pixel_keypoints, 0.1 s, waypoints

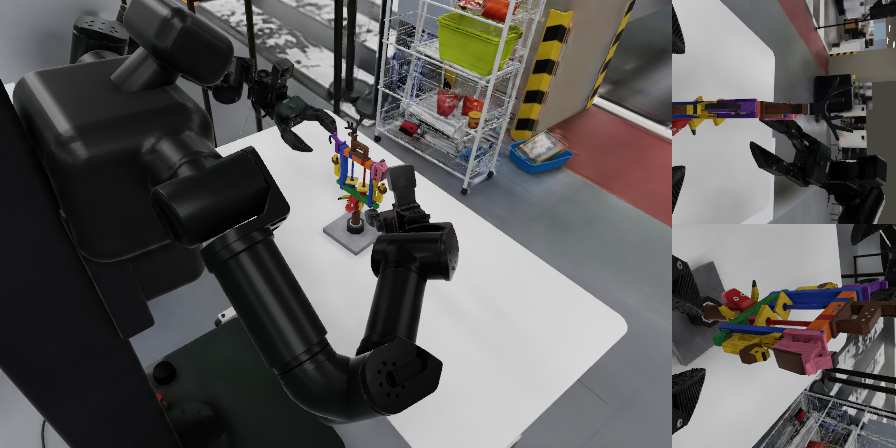R 111 -34 1119, -16 -24 96, 97 -21 10, 43. L -22 -195 1219, 69 66 -30, -70 50 -51, 84. Camera 924, 1 -73 -69

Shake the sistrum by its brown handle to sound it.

R528533581511499570539498565 L454383561466438560498410561
